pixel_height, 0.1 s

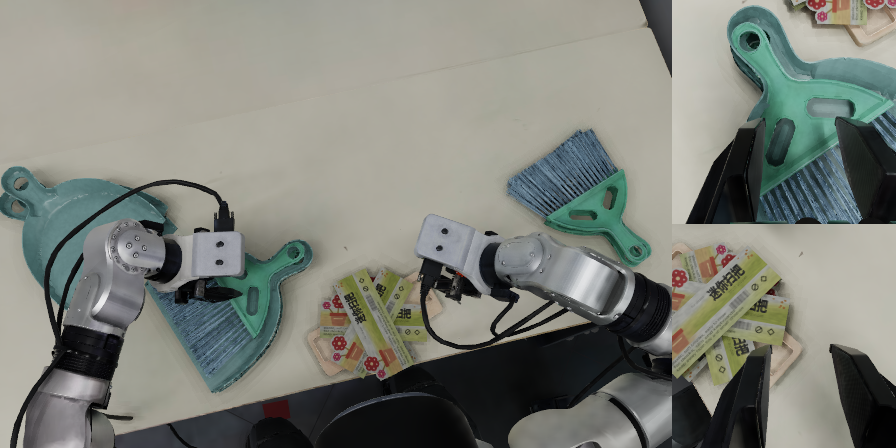R 116 841 184, -54 82 17, 31 0 95, 34. L -124 853 174, 60 80 0, 0 0 -100, 40. Camera 937, 0 96 27, 100 0 0

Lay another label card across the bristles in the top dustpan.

R456257102502513503506 L251282081500515506507
